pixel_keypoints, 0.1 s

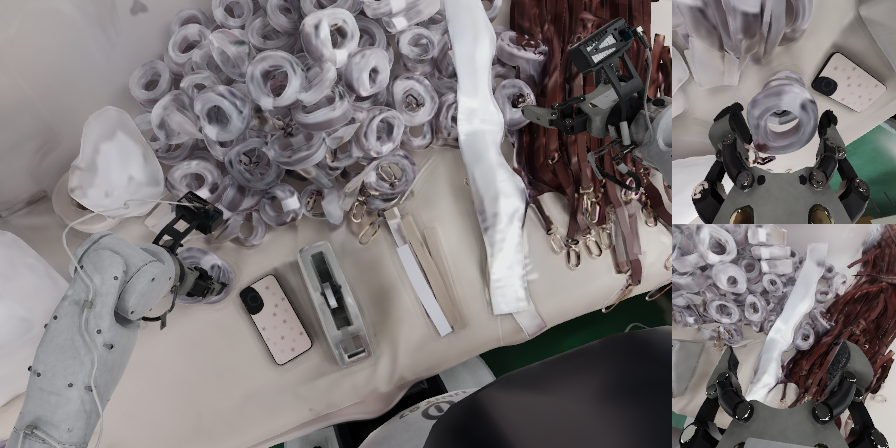R 315 -198 763, -46 -52 72, 82 -55 12, 120. L -236 82 904, 13 8 99, 85 51 -15, 92. Camera 1002, 0 -21 -98

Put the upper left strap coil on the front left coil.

L332576516385595516343555512
